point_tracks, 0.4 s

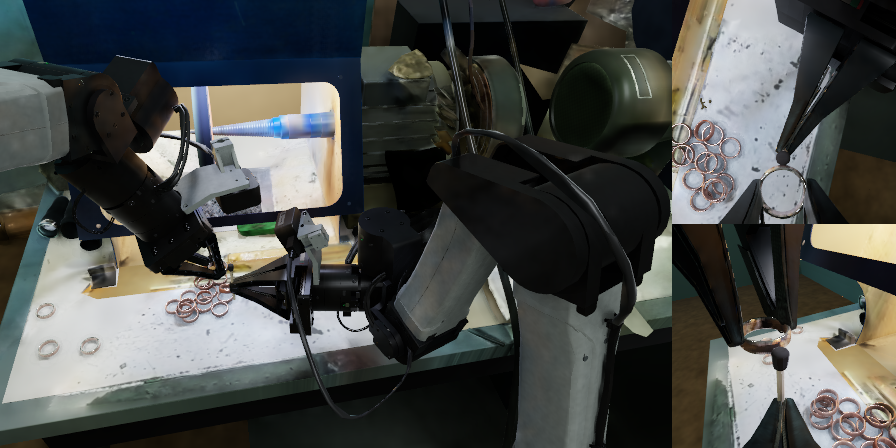R -115 76 577, -100 -1 4, 4 -58 81, 2. L -143 44 542, 39 56 73, 48 56 -68, 22. Camera 564, 7 -73 -68
0: (340.4, 287.7, 0.572)
1: (240.2, 292.4, 0.568)
2: (243.8, 280.0, 0.586)
10: (139.6, 199.1, 0.455)
11: (217.3, 273.8, 0.528)
12: (206.3, 251.3, 0.557)

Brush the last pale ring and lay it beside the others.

0: (327.2, 294.7, 0.562)
1: (224.6, 304.1, 0.552)
2: (227.4, 292.1, 0.569)
10: (140.3, 202.9, 0.458)
11: (213.6, 272.1, 0.537)
12: (208.6, 261.5, 0.551)
